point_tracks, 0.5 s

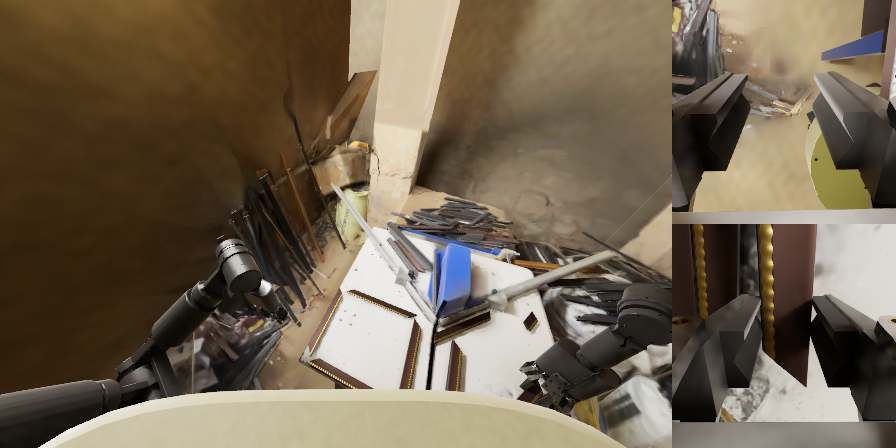R 524 444 576, -1 80 60, -48 -53 70, 28. L -197 295 698, 6 70 71, 91 26 -33, 38. Base. Camera 840, 1 -80 -60
0: (563.6, 375.1, 0.503)
1: (545.0, 402.4, 0.559)
2: (524.8, 383.1, 0.592)
10: (263.1, 299.2, 0.612)
11: (281.7, 319.8, 0.689)
12: (267.0, 312.6, 0.708)
base: (0.000, 0.000, 0.000)

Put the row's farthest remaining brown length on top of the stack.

0: (563.9, 373.0, 0.501)
1: (543.3, 398.6, 0.560)
2: (527.1, 383.4, 0.586)
10: (263.0, 299.2, 0.612)
11: (281.8, 319.8, 0.688)
12: (266.9, 312.6, 0.708)
base: (0.000, 0.000, -0.001)
